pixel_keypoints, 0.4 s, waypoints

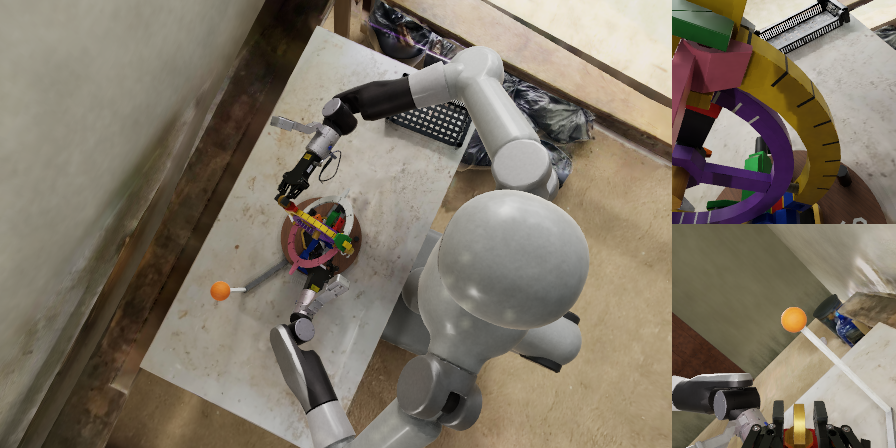R -131 -65 1144, -56 82 -13, -59 -29 76, 23. L -32 95 1314, 27 -71 65, 77 57 30, 29. Camera 1434, 0 -13 -99

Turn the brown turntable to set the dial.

R486381496462440493451433498 L475624479492575479480565481
